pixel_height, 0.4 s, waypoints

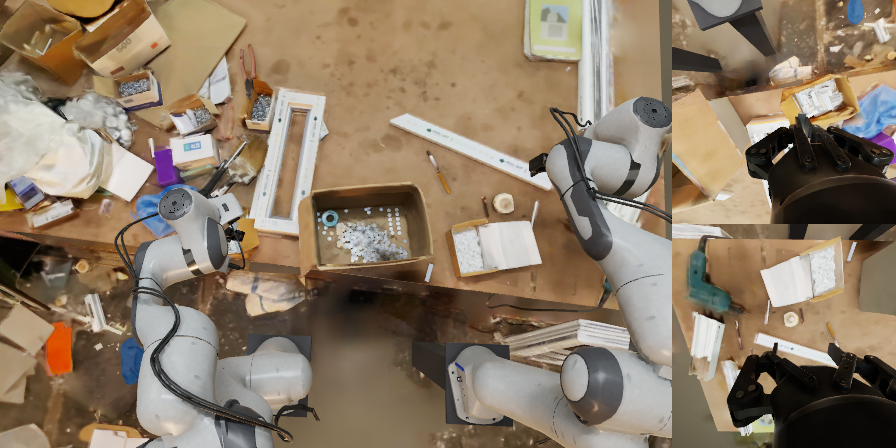R 554 974 332, 0 100 0, -99 0 12, 87. L -301 1078 192, 4 100 -1, -96 4 29, 12. Camera 1285, 0 98 20, 100 0 0

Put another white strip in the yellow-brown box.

R549176310500500500501 L215236143505461503488
